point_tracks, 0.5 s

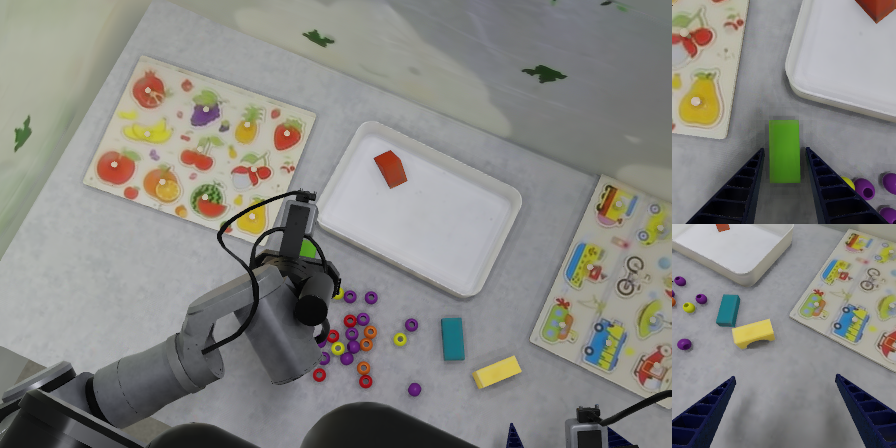R 282 262 1004, -8 -49 87, 99 -10 3, 103. L -48 55 1125, 9 -23 97, 98 19 -5, 43. Camera 1119, 0 -27 -96
0: (586.3, 498.5, 0.899)
1: (506.3, 430.4, 1.002)
2: (599.5, 419.9, 1.006)
10: (291.0, 287.5, 1.009)
11: (324.5, 265.8, 1.123)
12: (282.1, 257.7, 1.127)

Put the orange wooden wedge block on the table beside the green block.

0: (585.9, 498.7, 0.899)
1: (505.9, 430.4, 1.002)
2: (599.3, 420.0, 1.006)
10: (342.3, 226.4, 0.978)
11: (369.0, 204.8, 1.093)
12: (319.7, 209.0, 1.097)
